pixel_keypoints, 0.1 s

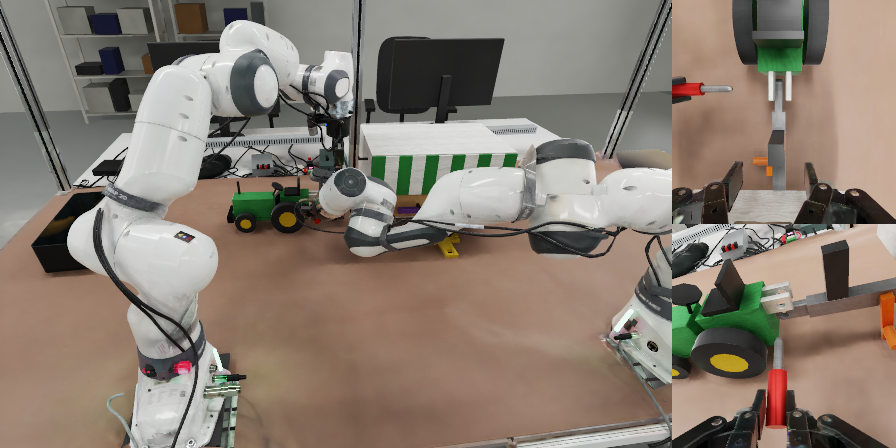R -57 -17 1189, -26 23 94, 96 15 22, 18. L 7 -180 1262, -1 85 53, -9 -53 84, 55. Camera 723, 1 -85 -53

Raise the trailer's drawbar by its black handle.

R490472508478487509484489505 L503371506501416508503432502
